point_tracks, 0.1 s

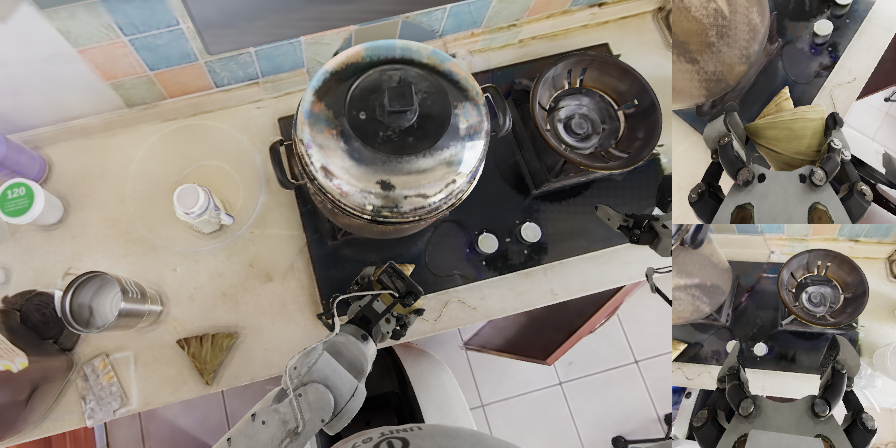R 465 -44 683, -27 -62 74, 95 -32 7, 104. L 106 114 772, 51 -46 73, 73 67 -9, 105. Camera 863, 0 -23 -97
0: (694.8, 246.2, 0.594)
1: (593.3, 208.6, 0.678)
2: (662.9, 184.4, 0.687)
10: (364.3, 330.3, 0.685)
11: (421.2, 311.4, 0.767)
12: (369.5, 263.9, 0.778)

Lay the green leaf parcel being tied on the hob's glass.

0: (694.9, 246.3, 0.594)
1: (593.2, 208.7, 0.678)
2: (663.1, 184.5, 0.687)
10: (385.2, 327.8, 0.687)
11: (437.6, 309.2, 0.768)
12: (394.4, 265.6, 0.779)
